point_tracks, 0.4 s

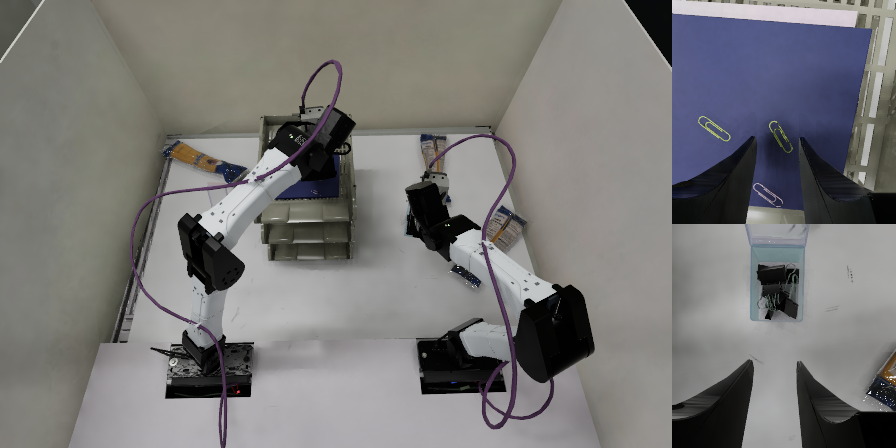R 219 -2 955, 12 -27 95, 99 12 -9, 29. L -48 -130 901, -8 -21 98, 99 -13 5, 29. Camera 968, -1 -50 -86
0: (425.7, 237.4, 0.840)
1: (411.1, 222.0, 0.957)
2: (430.2, 224.3, 0.953)
10: (318.0, 174.9, 0.784)
11: (326.3, 169.9, 0.902)
12: (306.6, 172.3, 0.899)

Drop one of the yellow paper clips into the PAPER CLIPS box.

0: (425.6, 237.4, 0.841)
1: (411.1, 222.0, 0.957)
2: (430.1, 224.3, 0.953)
10: (320.1, 177.5, 0.798)
11: (326.3, 173.2, 0.917)
12: (308.9, 175.3, 0.914)
